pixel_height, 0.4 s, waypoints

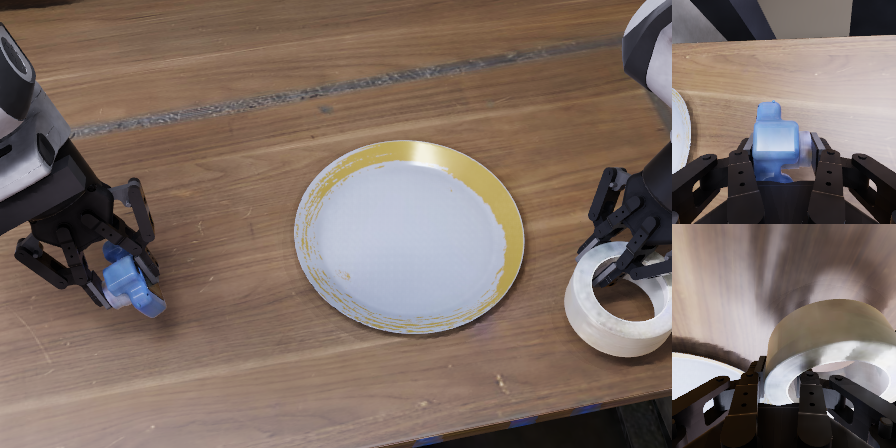R 279 804 480, -46 87 -19, 41 1 -91, 23. L -210 767 438, 43 83 -36, -88 30 -37, 42. Camera 864, 0 84 55, 100 0 0

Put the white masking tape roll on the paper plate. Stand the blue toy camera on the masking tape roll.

R604258070499500500477 L120273112500500500460
